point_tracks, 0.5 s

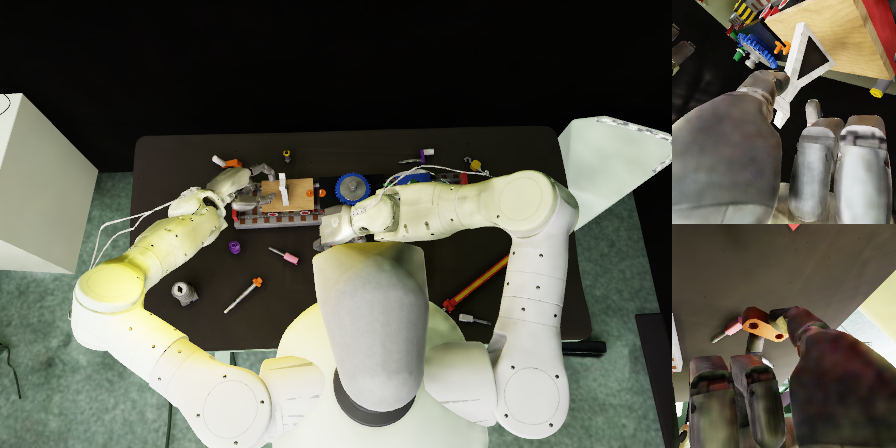R -3 64 1240, -5 47 88, 93 34 -13, 14, tips -28 -86 195, -26 -104 196, -15 -76 99, 4 -80 92, 22 -87 79. L -159 -90 1269, 77 14 62, -8 -95 31, 30, tips -35 85 195, -33 122 194, -12 79 97, 5 80 91, 24 86 80. Camera 1301, -1 -32 -95
0: (337.1, 227.9, 1.134)
1: (328.1, 248.2, 1.242)
2: (341.1, 253.1, 1.238)
3: (-0.028, -0.086, 0.195)
4: (-0.026, -0.104, 0.196)
5: (-0.015, -0.076, 0.099)
6: (0.004, -0.080, 0.092)
7: (0.022, -0.087, 0.079)
10: (227.9, 178.1, 1.194)
11: (271.2, 178.4, 1.277)
12: (272.0, 197.2, 1.261)
13: (-0.035, 0.085, 0.195)
14: (-0.033, 0.122, 0.194)
15: (-0.012, 0.079, 0.097)
16: (0.005, 0.080, 0.091)
17: (0.024, 0.086, 0.080)

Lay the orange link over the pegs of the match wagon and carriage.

0: (334.6, 215.8, 1.135)
1: (327.7, 237.3, 1.244)
2: (334.9, 241.0, 1.240)
3: (-0.029, -0.085, 0.195)
5: (-0.015, -0.076, 0.100)
10: (228.0, 178.0, 1.194)
11: (271.2, 177.9, 1.277)
12: (272.0, 197.5, 1.261)
14: (-0.032, 0.122, 0.194)
